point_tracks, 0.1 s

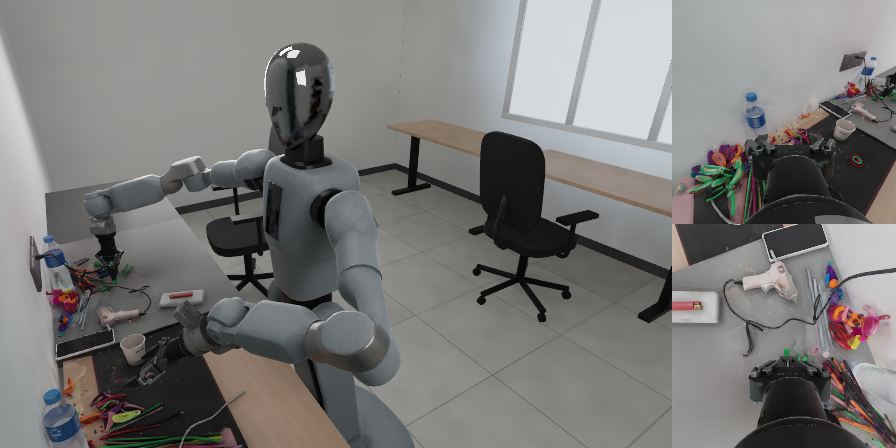R -830 210 1621, 3 96 29, -98 9 -19, 4. L -481 350 1027, -85 46 27, 6 -42 90, 90. Camera 927, 0 -91 -42
0: (108.8, 249.9, 1.587)
1: (118.0, 279.6, 1.624)
2: (111.2, 280.2, 1.619)
10: (171.3, 352.3, 0.995)
11: (144.2, 355.2, 1.077)
12: (122.0, 389.2, 0.978)

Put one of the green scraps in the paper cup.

0: (109.2, 249.3, 1.588)
1: (117.8, 279.0, 1.624)
2: (112.1, 279.6, 1.621)
10: (171.2, 352.2, 0.995)
11: (144.2, 355.2, 1.077)
12: (121.9, 389.2, 0.978)
